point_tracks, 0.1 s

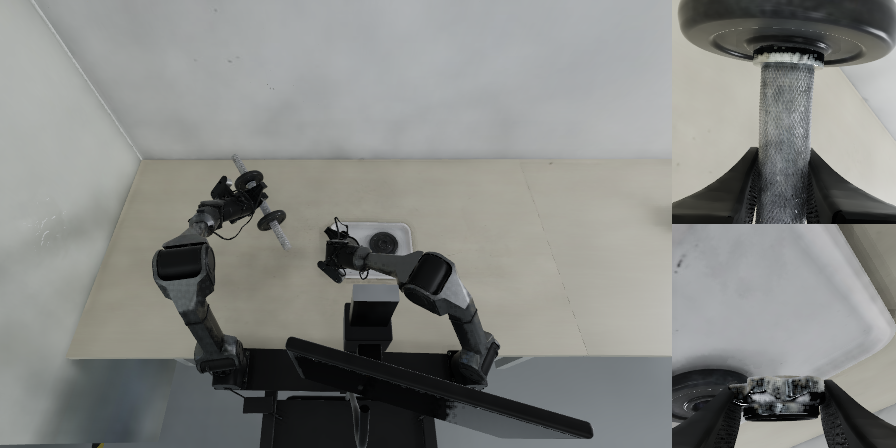R 49 65 1097, 21 -4 98, -75 -64 14, 45. L -229 -76 1097, 37 -24 90, 66 -61 -44, 24. Camera 1046, 1 -51 -86
0: (344.7, 249.9, 0.980)
1: (360.5, 252.6, 1.093)
2: (344.0, 238.5, 1.102)
10: (235.9, 206.8, 0.990)
11: (264.7, 194.2, 1.087)
12: (256.5, 203.5, 1.107)

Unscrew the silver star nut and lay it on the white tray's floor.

0: (346.1, 245.0, 0.999)
1: (359.6, 249.1, 1.111)
2: (346.4, 241.3, 1.121)
10: (239.6, 207.7, 0.985)
11: (270.4, 197.8, 1.080)
12: (267.1, 202.0, 1.090)
